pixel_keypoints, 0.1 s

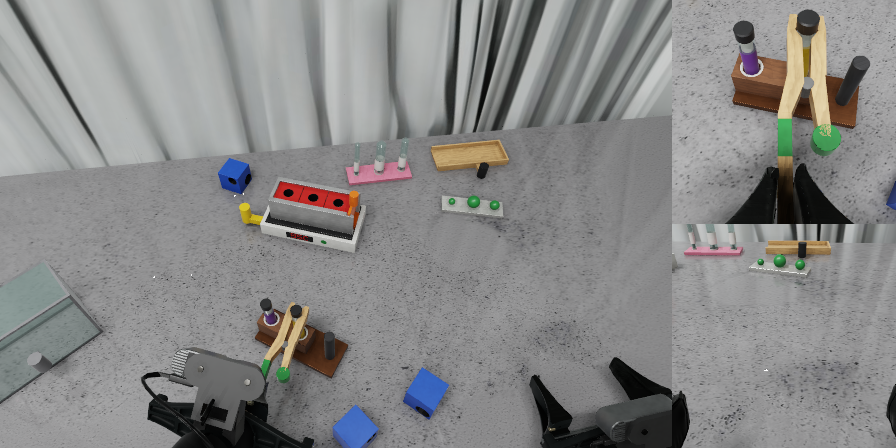R 307 193 609, -19 -61 77, 98 -18 10, 100. L -93 193 554, 19 -17 97, 97 20 -15, 8. Camera 657, 0 -60 -80

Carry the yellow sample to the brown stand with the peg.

R806864500698744500785714500 L375852518429759515412751513
